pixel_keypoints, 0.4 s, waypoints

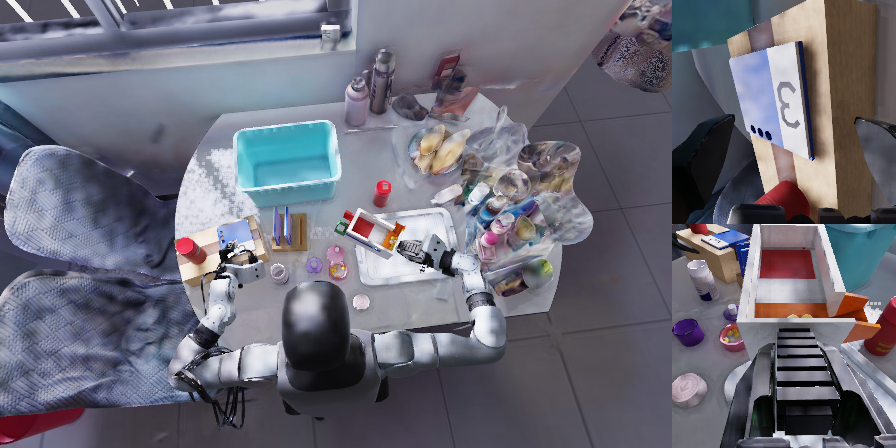R 178 62 945, -84 -25 48, 44 -83 35, 22. L -277 90 1003, -3 -40 92, 6 91 40, 81. Camera 1068, -1 -37 -93

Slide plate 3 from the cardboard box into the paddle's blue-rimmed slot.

R611555500566540504568530496 L391582500404574502397523499
